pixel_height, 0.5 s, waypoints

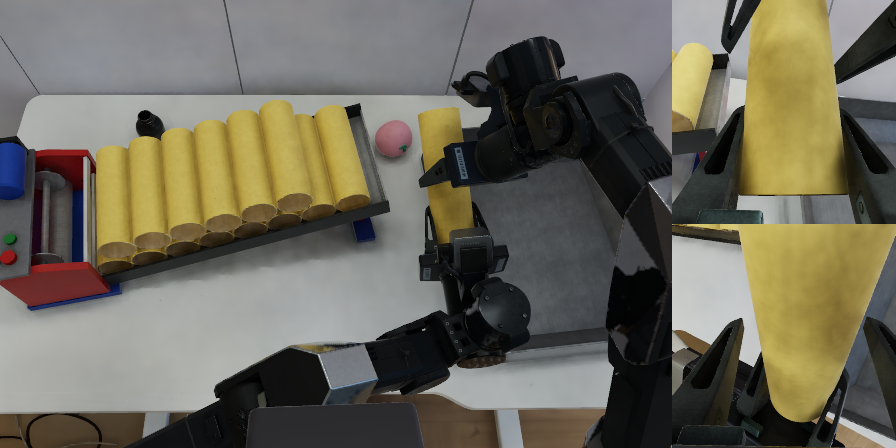R 158 622 396, -41 88 24, 89 33 32, 75. L 162 651 359, -8 2 100, 99 -13 8, 54. Camera 863, 1 88 47, 100 -1 0

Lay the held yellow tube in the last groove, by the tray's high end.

R495176283501500500501 L409198194491498500487
